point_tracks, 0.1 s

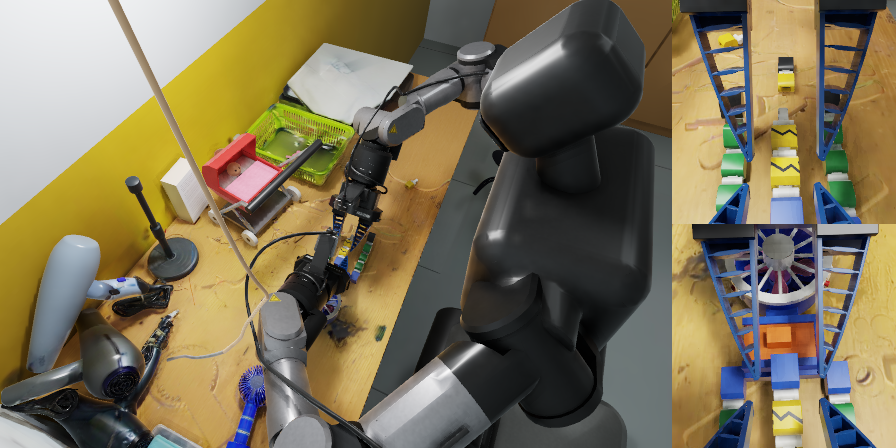R 21 45 940, -27 93 27, -91 -33 24, 36. L 3 77 927, 38 -40 84, 91 33 -25, 33. Camera 866, 0 -59 -81
0: (359.5, 194.8, 0.908)
1: (355.9, 247.3, 0.934)
2: (334.2, 239.1, 0.947)
10: (315.5, 284.9, 0.827)
11: (347.8, 261.6, 0.920)
12: (326.8, 253.4, 0.934)

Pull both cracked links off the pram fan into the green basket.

0: (359.3, 196.6, 0.915)
1: (355.8, 248.8, 0.940)
2: (334.1, 240.5, 0.954)
10: (315.9, 286.6, 0.830)
11: (348.4, 263.3, 0.924)
12: (327.0, 255.0, 0.937)
